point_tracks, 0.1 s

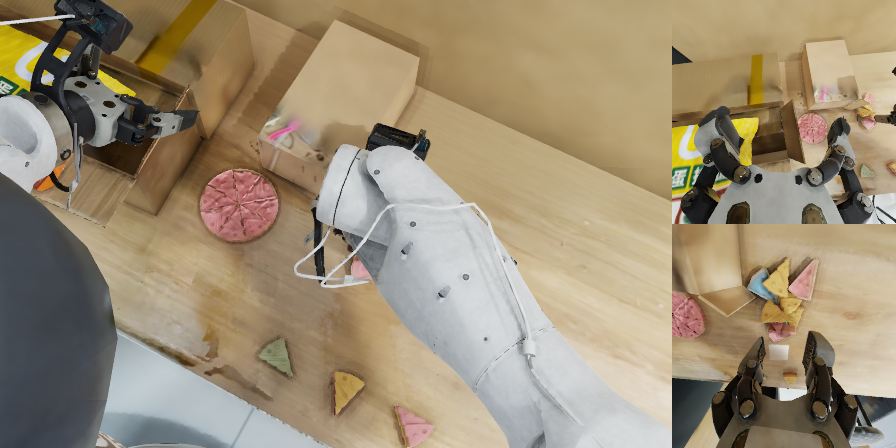R 54 31 954, 6 21 98, 94 31 -13, 54. L -207 -154 869, 48 -42 77, 82 54 -22, 120. Camera 965, 0 -37 -93
0: (379.8, 230.1, 0.837)
1: (351.7, 240.1, 0.958)
2: (409.4, 259.5, 0.949)
10: (69.2, 119.7, 0.777)
11: (198.5, 117.3, 0.854)
12: (102.1, 54.6, 0.885)

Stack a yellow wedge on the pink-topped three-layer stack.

0: (377.4, 224.5, 0.842)
1: (350.5, 234.0, 0.964)
2: (407.5, 256.0, 0.954)
